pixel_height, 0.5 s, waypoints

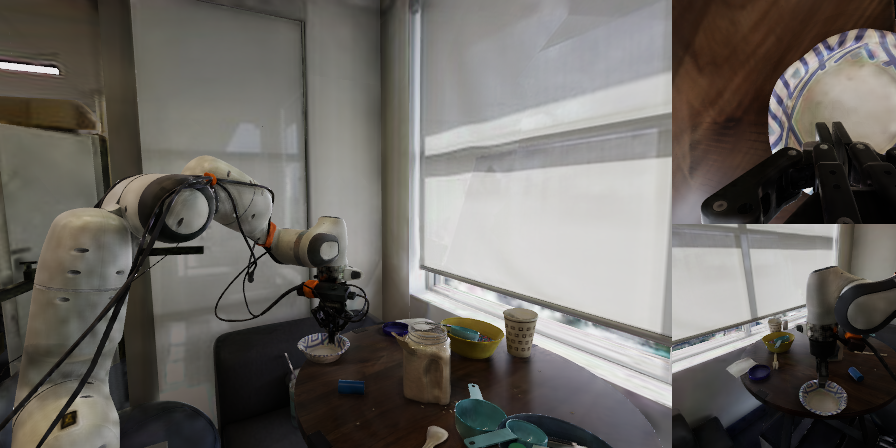R -15 404 906, 0 100 0, -91 0 41, 8. Camera 460, 0 8 100, 100 1 0

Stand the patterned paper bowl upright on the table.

R346351028500500500501
